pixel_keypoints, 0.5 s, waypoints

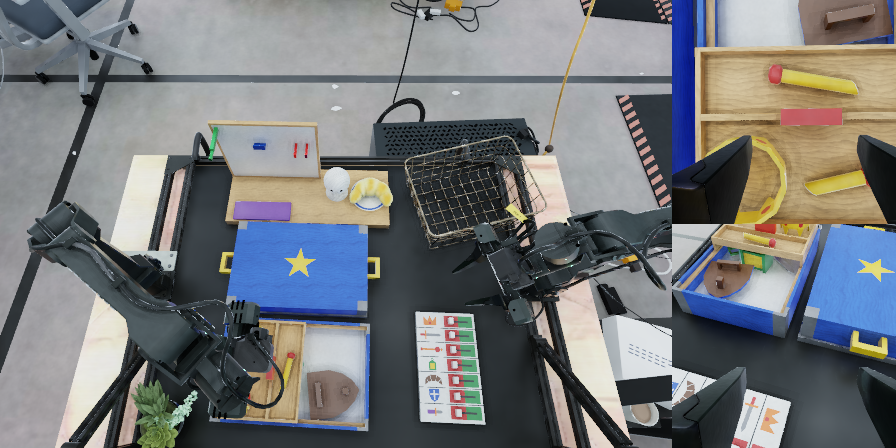R 247 119 717, -80 42 43, -24 -88 40, 60. L -151 260 710, 36 40 84, -6 91 -41, 57. Camera 910, 0 -42 -91

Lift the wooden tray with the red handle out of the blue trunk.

R691558499637625498619562501 L392701530426745524432677526
